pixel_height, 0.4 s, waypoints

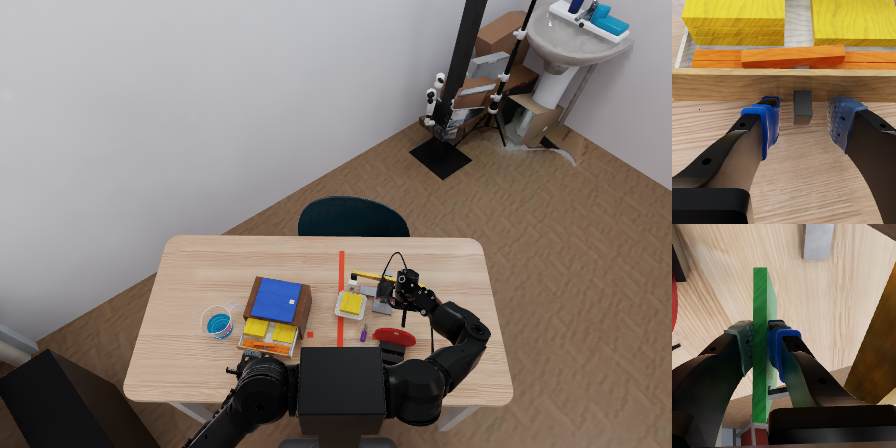R 204 1137 496, 22 97 13, 20 -17 97, 9. L -223 1194 356, 16 52 84, 98 -1 -19, 33. Camera 1279, -1 82 57, 100 1 0

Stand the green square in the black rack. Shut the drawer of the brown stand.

R408305140499500500491 L269339089503499500499
